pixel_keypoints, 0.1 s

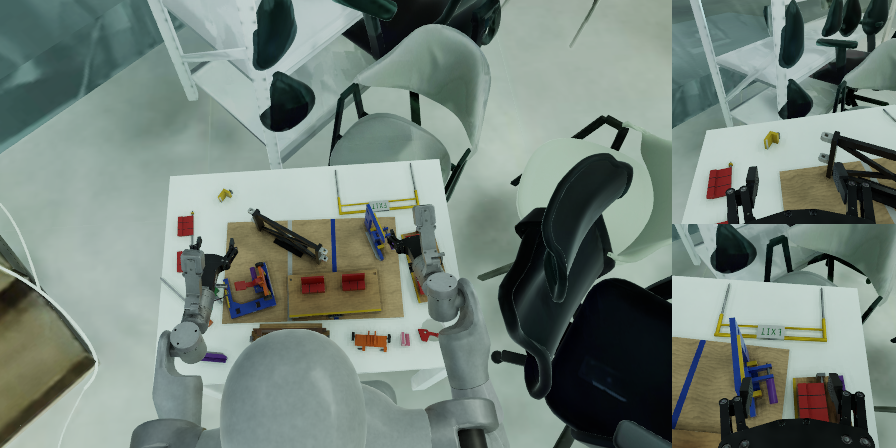R 176 20 1195, -13 -50 86, 98 -19 4, 71. L -287 47 1181, 5 -78 62, 100 5 -2, 71. Camera 1278, -1 -40 -92

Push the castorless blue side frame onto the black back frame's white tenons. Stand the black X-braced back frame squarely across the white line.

R588553502560516501583509502 L369592501393531502371527501
